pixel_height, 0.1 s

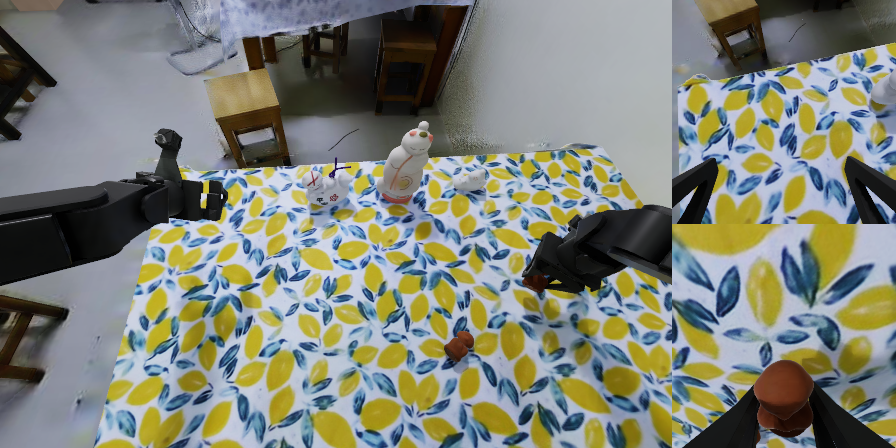R 396 560 205, -13 99 -2, 82 9 -56, 36. L -257 460 337, 11 74 66, 99 -1 -16, 96. Base. Camera 622, 0 86 50, 100 0 0

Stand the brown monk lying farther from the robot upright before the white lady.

R527272061515494494464 L199193161500500500501 B500500500
